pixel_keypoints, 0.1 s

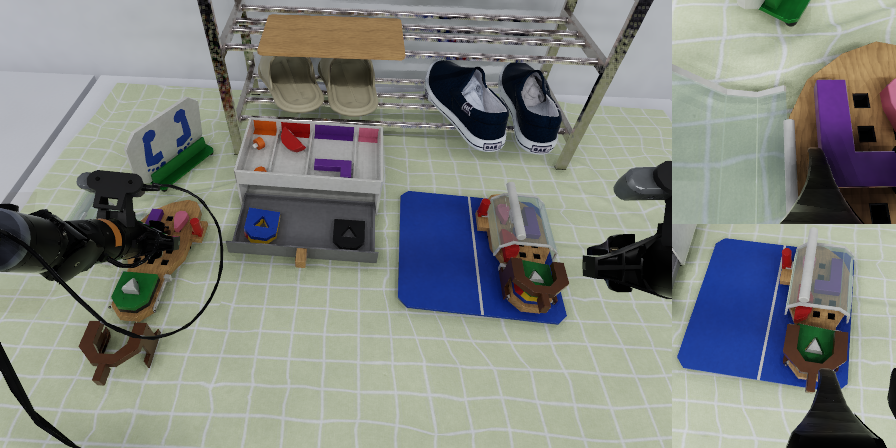R 300 33 470, -4 -2 100, 100 -2 4, 31. L -296 17 695, 6 -3 100, 99 10 -5, 39. Camera 579, 2 -64 -77

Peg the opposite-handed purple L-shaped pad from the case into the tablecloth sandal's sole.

R867566499751547499800545500 L274525502339520501297513502
